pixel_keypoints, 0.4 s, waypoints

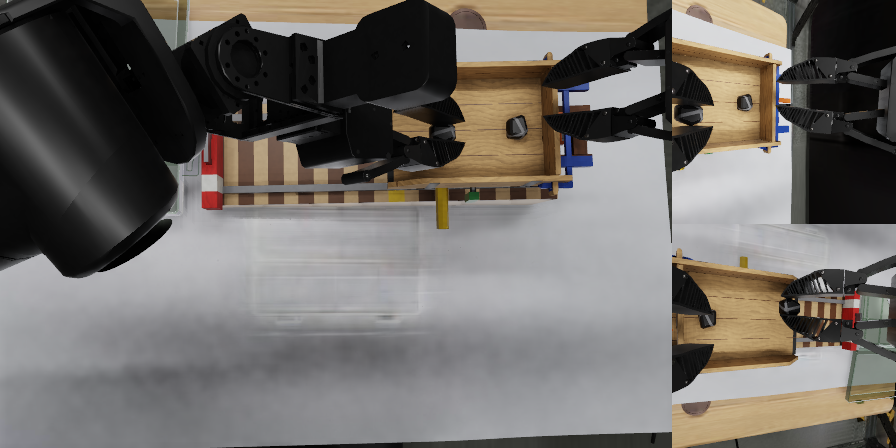R 194 -105 498, -56 1 83, -2 -100 -1, 24. L 92 -78 505, 73 3 68, 1 100 -6, 17. Camera 699, 9 -7 -99

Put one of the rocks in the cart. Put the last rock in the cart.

R897276575763328512763293512 L565312551652363544651330542
